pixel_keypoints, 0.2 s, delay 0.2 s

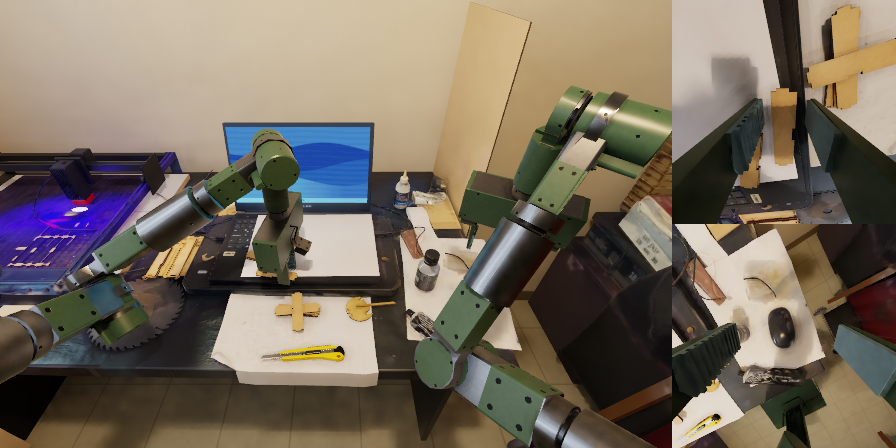R 289 44 572, 14 59 80, 86 32 -39, 86. L -102 99 670, 0 77 64, -18 63 -76, 37. Base. Head 0 40. Camera 559, 0 -77 -64

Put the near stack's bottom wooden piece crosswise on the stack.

R681474500630522500693553500 L445507503448586506455559499 B500500500
